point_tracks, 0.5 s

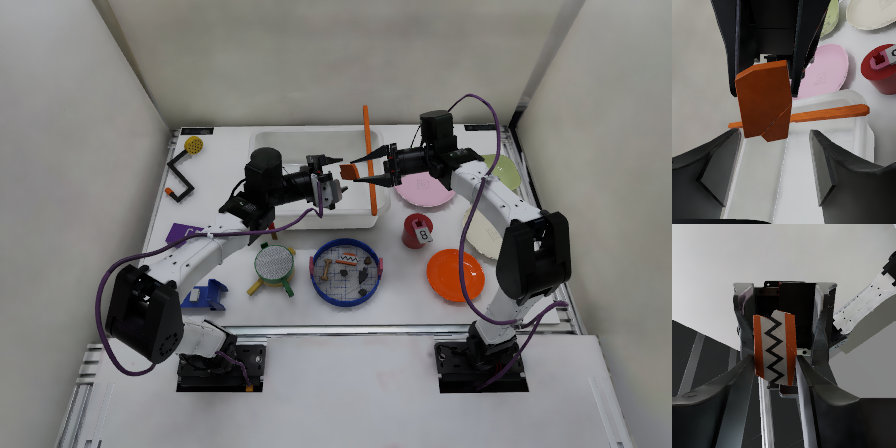R 46 -114 822, -98 13 18, 17 96 21, 34. L 11 -109 847, 92 -25 30, 19 96 20, 57. Camera 959, 0 -52 -85
0: (414.1, 162.1, 0.801)
1: (355.6, 158.5, 0.817)
2: (359.5, 183.2, 0.828)
10: (289.1, 186.9, 0.810)
11: (344.4, 191.8, 0.854)
12: (337.7, 157.5, 0.839)

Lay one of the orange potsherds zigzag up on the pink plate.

0: (412.4, 163.5, 0.810)
1: (356.0, 167.7, 0.834)
2: (357.5, 176.8, 0.838)
10: (286.1, 188.1, 0.809)
11: (341.7, 193.4, 0.853)
12: (335.0, 158.9, 0.838)
